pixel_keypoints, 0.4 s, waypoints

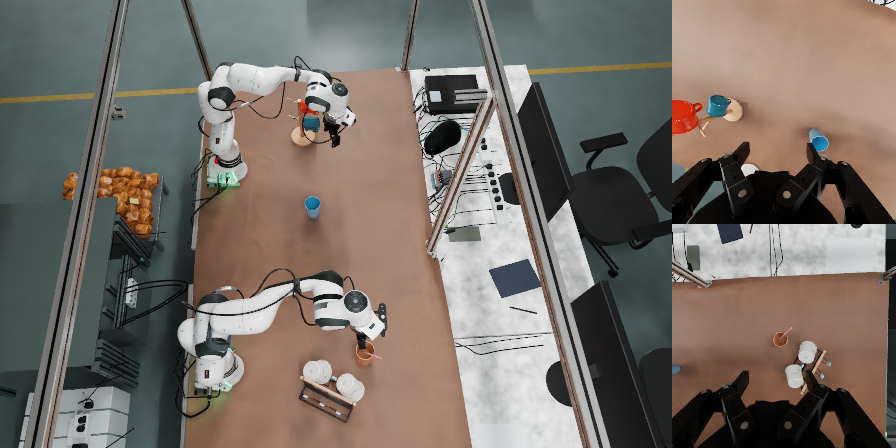R 94 387 1802, 11 44 89, 5 90 -44, 89. L -29 -397 2343, -11 42 90, 38 86 -36, 89. Camera 2271, 0 -46 -89

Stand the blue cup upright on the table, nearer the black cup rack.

L490402524491428528483418517
